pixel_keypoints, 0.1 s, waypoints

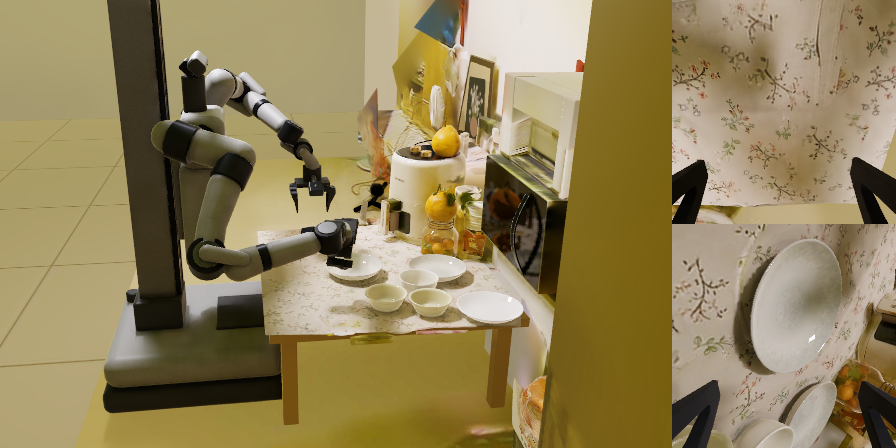R 27 75 1854, 15 43 89, 15 -90 41, 89. L -73 -48 2108, -1 94 35, -99 5 -15, 89. Camera 825, 0 -94 -34

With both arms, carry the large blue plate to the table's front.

R503514500507569500513514500 L476422500460479501495477498
